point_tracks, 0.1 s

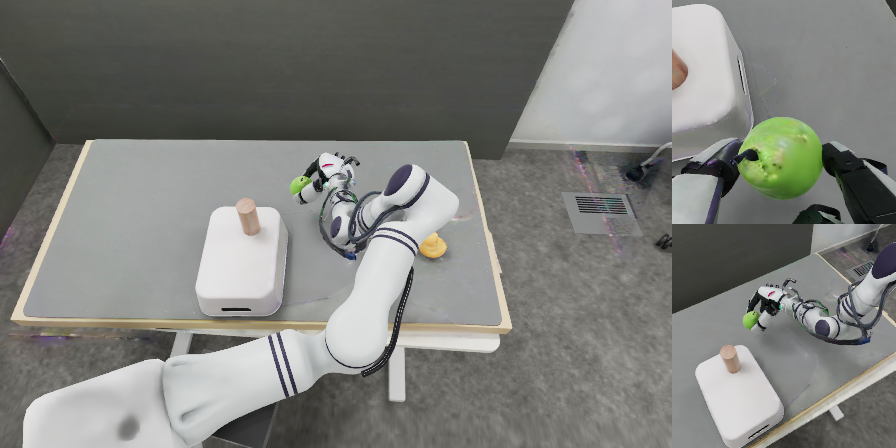R -85 -95 1124, -60 31 74, 24 -81 53, 56, tips 29 29 154, 30 112 160, 2 70 89, -17 70 84, -36 71 81. Camera 1003, 0 -56 -83
0: (330.5, 169.2, 1.036)
1: (299.2, 198.9, 1.104)
2: (307.3, 176.7, 1.144)
3: (0.029, 0.029, 0.154)
4: (0.030, 0.112, 0.160)
5: (0.002, 0.070, 0.089)
6: (-0.017, 0.070, 0.084)
7: (-0.036, 0.071, 0.081)

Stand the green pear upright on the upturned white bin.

0: (328.1, 178.1, 0.999)
1: (298.4, 206.7, 1.069)
2: (299.5, 196.4, 1.087)
